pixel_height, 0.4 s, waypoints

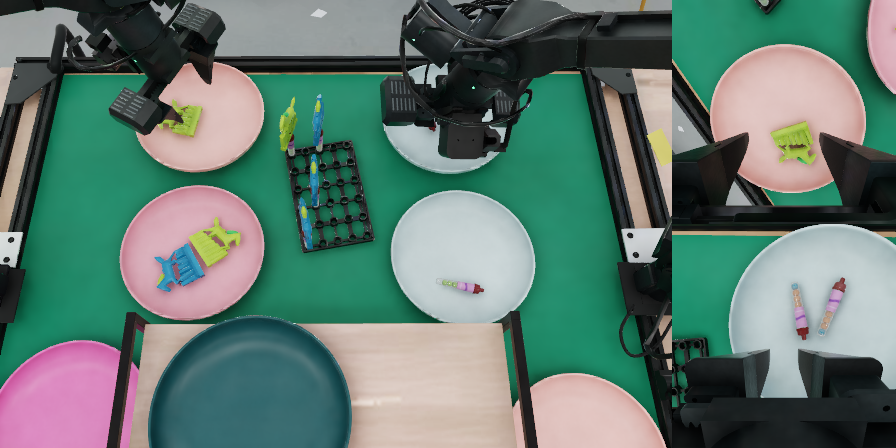R 141 683 458, -18 95 26, 98 16 9, 24. L -203 660 475, 19 98 4, -51 14 -85, 67. Camera 749, 0 92 39, 100 0 0

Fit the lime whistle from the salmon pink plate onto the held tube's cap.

R435115046523480486501 L185107049491458523501
